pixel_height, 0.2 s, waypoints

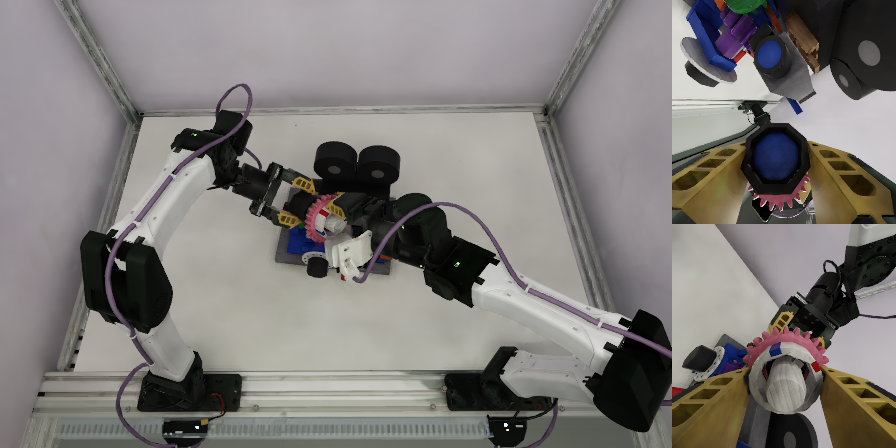R -17 696 399, -83 31 47, -5 -87 49, 60. L -74 728 455, 85 50 -14, 43 -51 75, 50. Camera 966, -2 87 49, 100 2 0

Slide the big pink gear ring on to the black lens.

R332221269503500502459 L304206238501499499459
